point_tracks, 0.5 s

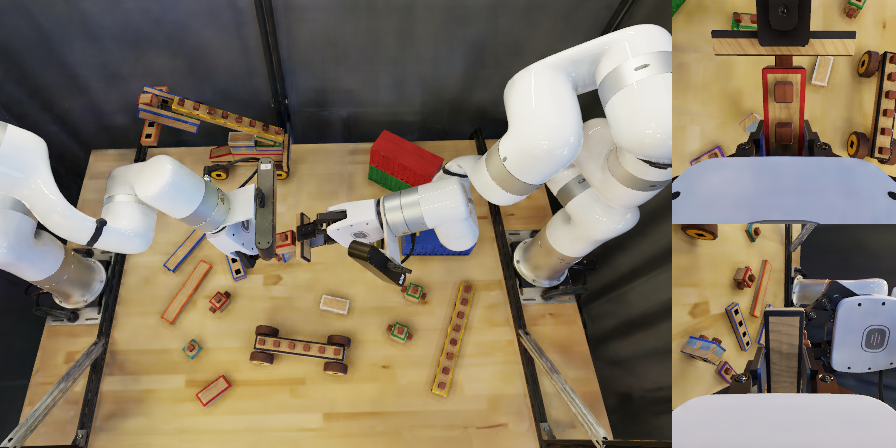R -55 24 843, -90 23 38, -44 -37 -81, 31. L -136 45 877, 44 38 82, 4 90 -44, 31. Camera 988, -2 -44 -90
0: (364.5, 222.2, 0.797)
1: (314.0, 240.9, 0.864)
2: (301.0, 231.8, 0.823)
10: (231.0, 223.7, 0.779)
11: (268.2, 258.1, 0.866)
12: (268.9, 234.7, 0.888)

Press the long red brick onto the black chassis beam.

0: (361.0, 223.0, 0.801)
1: (309.6, 240.7, 0.863)
2: (299.6, 233.7, 0.831)
10: (231.0, 223.6, 0.779)
11: (268.4, 255.2, 0.868)
12: (268.9, 237.3, 0.885)
